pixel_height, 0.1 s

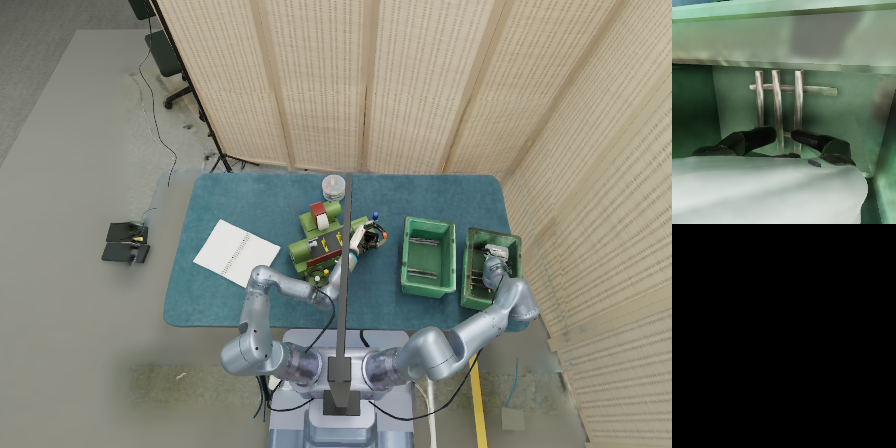R 545 1334 538, -7 94 -33, 19 34 92, 14, tips 0 106 102, -20 122 130, -26 79 87, -42 75 79, -59 69 78. L 147 1172 592, 99 0 12, -12 0 99, 23, tips 2 93 116, 21 117 144, 30 69 105, 44 68 91, 58 62 77. Camera 1407, -2 88 48, 100 2 0

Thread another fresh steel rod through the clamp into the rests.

R485268059500500500507t500500500i500500500 L384236236500500500477t500500500m500500500
